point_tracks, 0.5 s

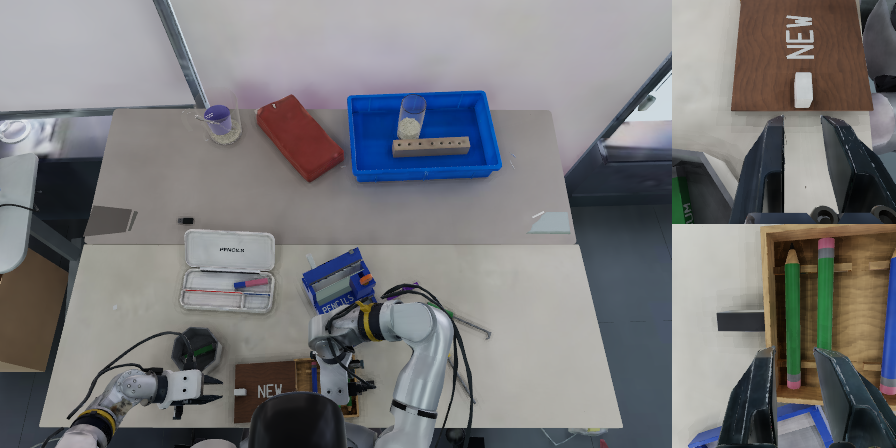R 18 302 941, 21 66 72, -98 13 16, 20. L -230 325 920, 76 22 61, 6 91 -41, 20. Camera 1039, 0 -42 -91
0: (332.1, 346.9, 0.855)
1: (354.7, 374.3, 0.938)
2: (335.0, 376.0, 0.945)
10: (157.3, 390.0, 0.847)
11: (217.8, 401.5, 0.912)
12: (218.7, 380.0, 0.928)

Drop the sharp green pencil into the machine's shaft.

0: (333.7, 352.6, 0.867)
1: (354.1, 379.4, 0.952)
2: (337.2, 380.8, 0.957)
10: (157.3, 390.0, 0.847)
11: (217.8, 401.5, 0.912)
12: (218.6, 379.9, 0.928)
